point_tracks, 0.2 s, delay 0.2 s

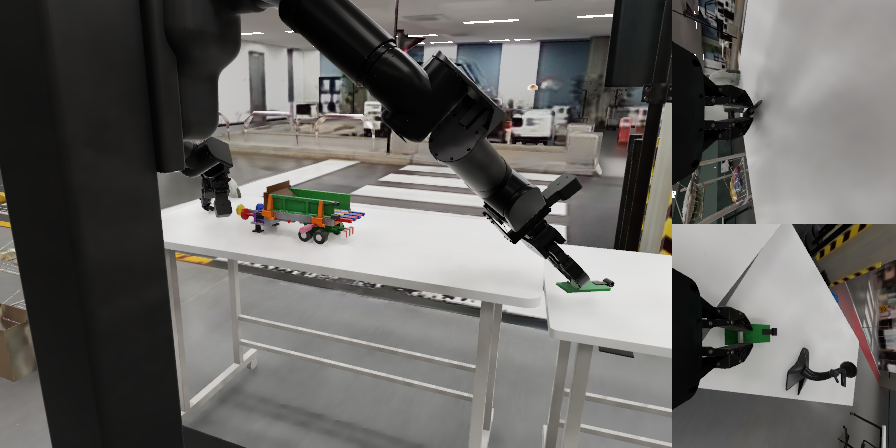R 516 115 1026, 71 66 26, 10 27 -96, 21. L -435 -63 1678, -32 43 84, -91 11 -40, 19. Camera 412, 0 -96 -27
0: (544.1, 241.4, 0.995)
1: (571.8, 274.2, 1.046)
2: (583.1, 281.6, 1.006)
10: (215.3, 188.9, 1.576)
11: (206.0, 206.4, 1.670)
12: (217.1, 205.3, 1.685)

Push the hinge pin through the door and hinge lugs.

0: (543.9, 241.5, 0.995)
1: (574.6, 276.1, 1.036)
2: (580.0, 279.7, 1.016)
10: (214.3, 181.1, 1.569)
11: (207.7, 198.8, 1.667)
12: (213.5, 198.3, 1.675)
